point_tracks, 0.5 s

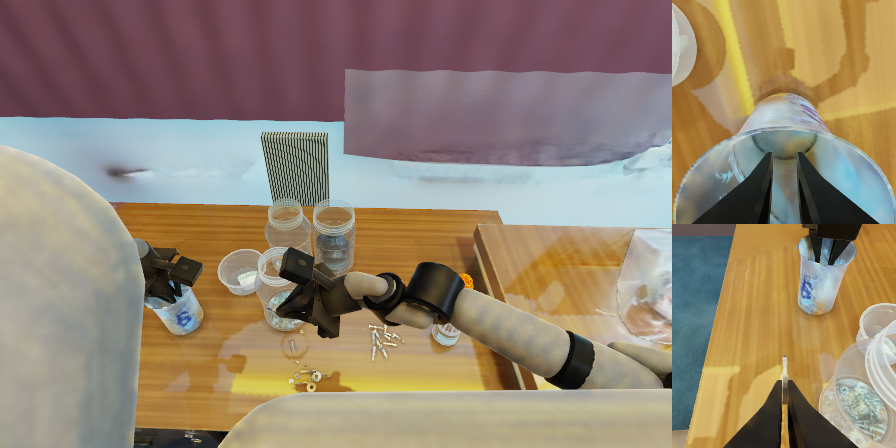R -86 144 546, -86 33 39, 5 -70 71, 3. L -325 146 666, 21 72 66, -23 69 -68, 15. Base. Camera 672, 0 -70 -71
0: (347.1, 293.3, 0.499)
1: (282.4, 317.8, 0.538)
2: (284.7, 305.2, 0.555)
10: (137.9, 257.9, 0.586)
11: (168.9, 304.3, 0.654)
12: (178.7, 289.6, 0.678)
base: (0.000, 0.000, 0.000)

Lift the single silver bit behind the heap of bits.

0: (346.3, 292.0, 0.499)
1: (281.8, 316.3, 0.538)
2: (283.7, 305.5, 0.552)
10: (137.9, 258.0, 0.586)
11: (168.8, 304.6, 0.654)
12: (178.9, 289.4, 0.678)
